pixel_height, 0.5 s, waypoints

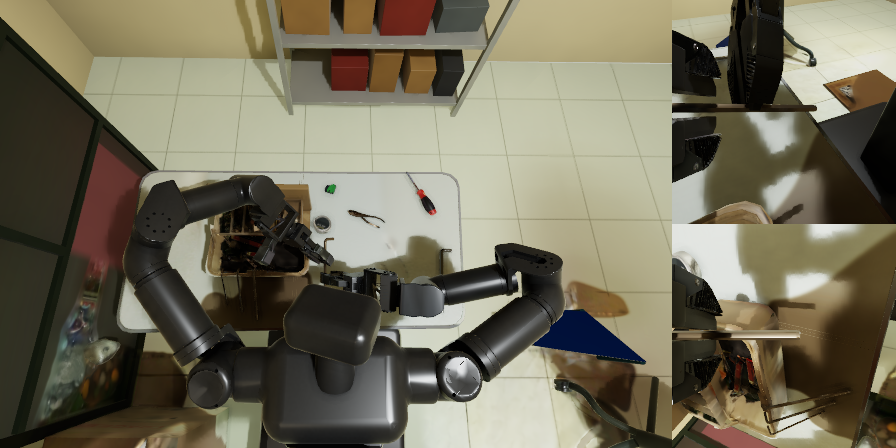R -16 1043 178, -63 73 27, -78 -60 -21, 9. L -25 1034 223, 61 68 -41, -63 73 27, 19. Camera 1223, 1 95 32, 100 -1 0

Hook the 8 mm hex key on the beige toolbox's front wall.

R328276180500500500491 L325261188500500500481
